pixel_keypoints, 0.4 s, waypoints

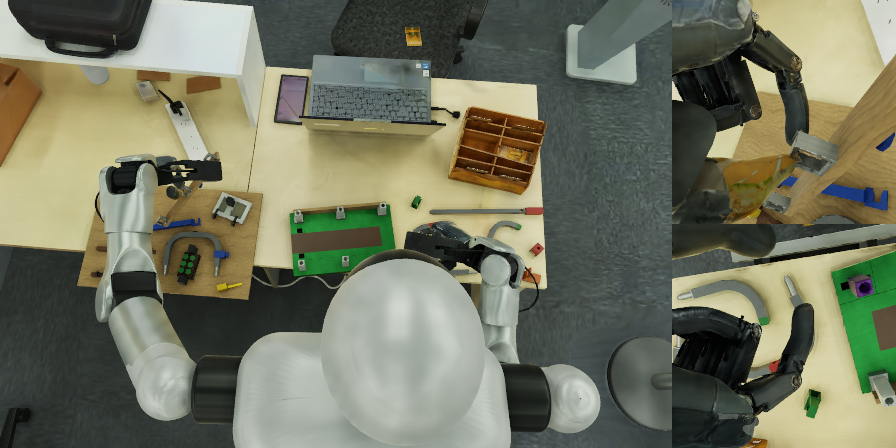R 195 75 1208, -53 53 66, -22 -84 49, 35, tips 26 106 127, 18 148 136, 2 107 74, -19 110 78, -39 109 74. L -368 -79 1251, 8 67 73, 28 69 -67, 9, tips 56 -118 110, 55 -135 126, 28 -105 67, 7 -114 72, -12 -119 68. Camera 1323, 0 -33 -94

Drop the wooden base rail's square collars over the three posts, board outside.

R637504500596565466585530472t500500500i500500500 L339383478373446459374440457t500500500
